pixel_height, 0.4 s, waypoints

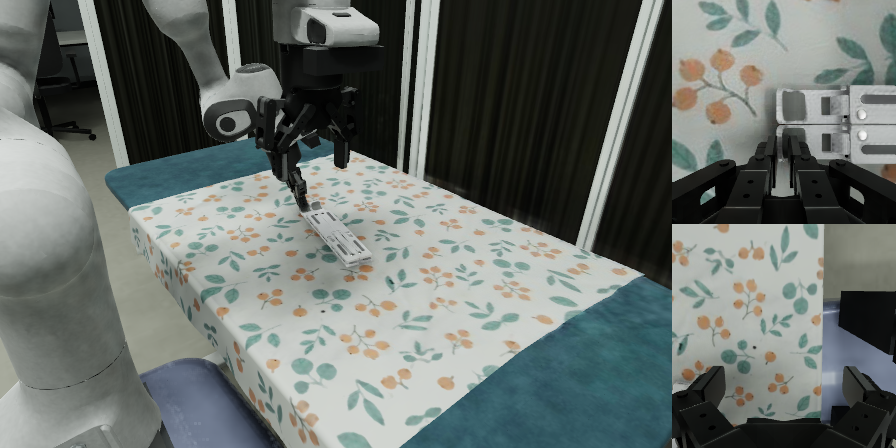R -31 230 580, -2 100 -4, -81 -4 -59, 85. L -86 491 1041, 26 96 12, 42 0 -91, 8. Camera 528, 0 47 88, 100 0 0

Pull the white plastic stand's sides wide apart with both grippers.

R328172270505488508449 L306199048500524501492
